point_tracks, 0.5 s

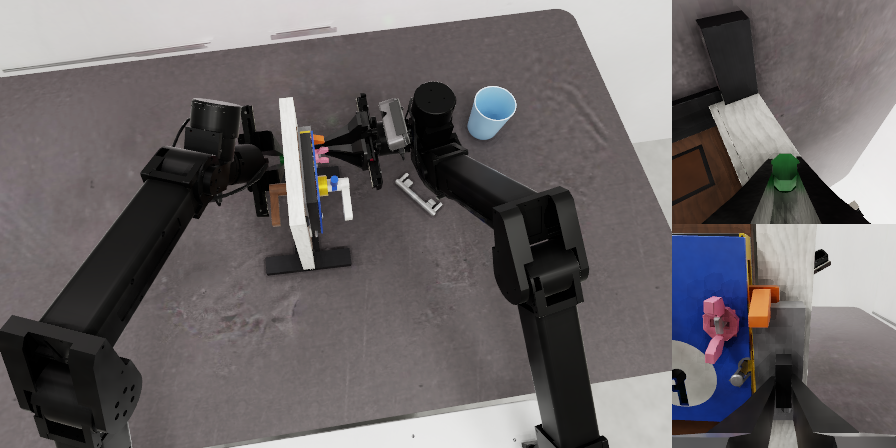R -19 -129 720, -99 14 -3, -14 -93 34, 10. L -92 -111 735, 44 -19 87, -13 -98 -15, 15. Camera 747, -1 -35 -94
0: (395.2, 137.6, 0.724)
1: (325.7, 154.7, 0.715)
2: (323.3, 139.3, 0.725)
10: (236.7, 164.4, 0.630)
11: (280.5, 149.0, 0.733)
12: (283.5, 169.5, 0.738)

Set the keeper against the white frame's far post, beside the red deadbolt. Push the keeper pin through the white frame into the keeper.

0: (397.6, 135.9, 0.724)
1: (327.4, 149.2, 0.718)
2: (326.1, 138.8, 0.725)
10: (239.8, 162.7, 0.631)
11: (284.5, 150.9, 0.733)
12: (286.2, 162.6, 0.737)
